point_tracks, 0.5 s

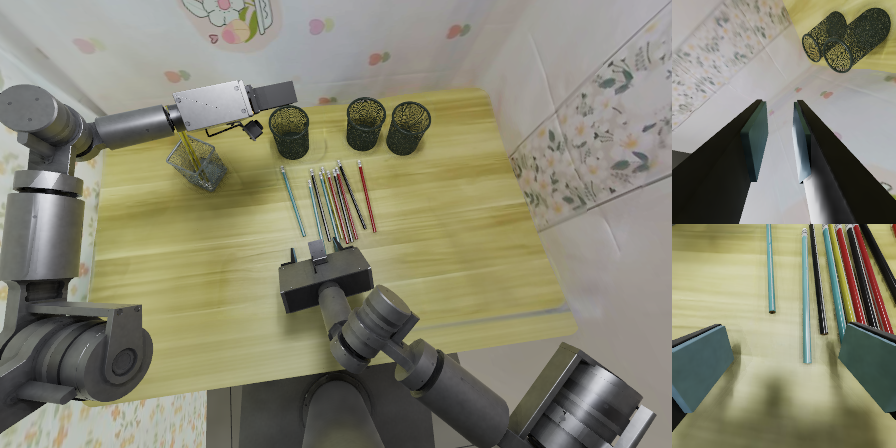R -43 57 617, -22 -35 91, 96 -24 14, 82. L -80 -201 458, 90 -34 29, -38 -26 89, 19. Camera 640, 3 -30 -95
0: (325.9, 281.5, 0.508)
1: (291.4, 257.4, 0.610)
2: (338.7, 245.1, 0.624)
10: (205.3, 112.1, 0.423)
11: (281.6, 96.0, 0.475)
12: (287.4, 92.9, 0.440)

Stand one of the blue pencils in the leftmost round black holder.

0: (330.1, 276.5, 0.516)
1: (298.1, 249.1, 0.619)
2: (345.5, 240.0, 0.628)
10: (205.2, 112.2, 0.423)
11: (281.6, 96.1, 0.475)
12: (287.3, 93.0, 0.440)
